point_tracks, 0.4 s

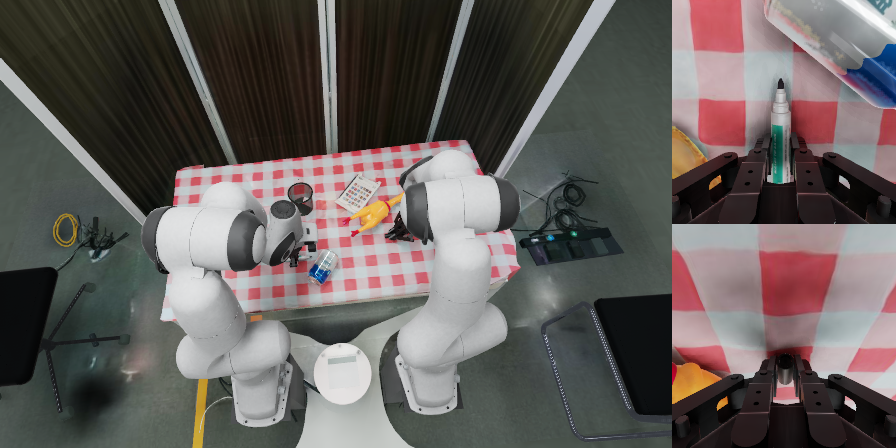R 204 36 1378, -54 46 71, 10 87 -48, 14. L -142 117 1344, 0 48 88, 11 87 -48, 14. Camera 1254, -2 -48 -88
0: (416.8, 218.3, 1.294)
1: (392.7, 229.9, 1.387)
2: (394.4, 238.3, 1.370)
10: (291.2, 242.7, 1.239)
11: (295.1, 262.5, 1.336)
12: (294.5, 253.5, 1.352)

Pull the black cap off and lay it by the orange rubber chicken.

0: (416.3, 218.4, 1.294)
1: (391.7, 226.3, 1.394)
2: (394.7, 241.9, 1.365)
10: (291.2, 242.7, 1.239)
11: (295.3, 266.2, 1.329)
12: (294.4, 249.9, 1.359)
